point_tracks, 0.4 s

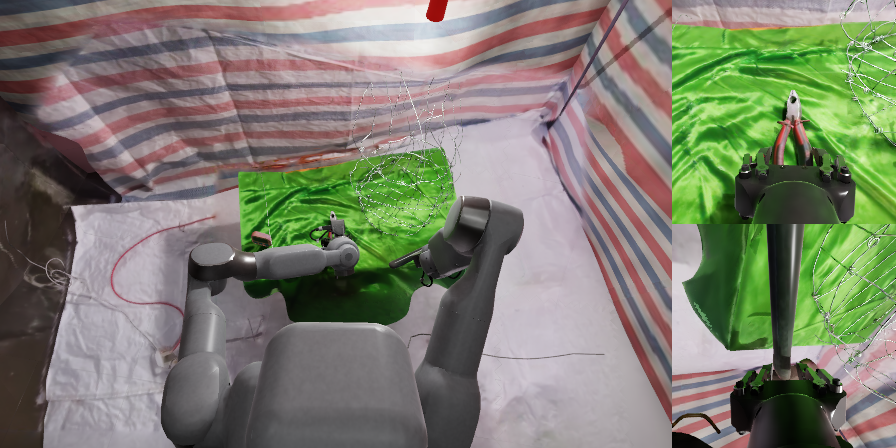R 412 31 1248, 47 -23 85, -43 -90 0, 35. L -2 50 1327, -6 -12 99, 99 -13 5, 61. Camera 1264, 0 -38 -92
0: (449.8, 242.8, 1.145)
1: (460.6, 240.5, 1.248)
2: (453.6, 225.9, 1.248)
10: (337.7, 243.8, 1.208)
11: (346.5, 236.5, 1.329)
12: (324.3, 239.3, 1.325)

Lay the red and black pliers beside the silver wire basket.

0: (449.9, 242.8, 1.145)
1: (458.4, 235.9, 1.248)
2: (455.8, 230.6, 1.248)
10: (337.4, 245.1, 1.213)
11: (349.8, 237.3, 1.335)
12: (320.4, 241.0, 1.329)
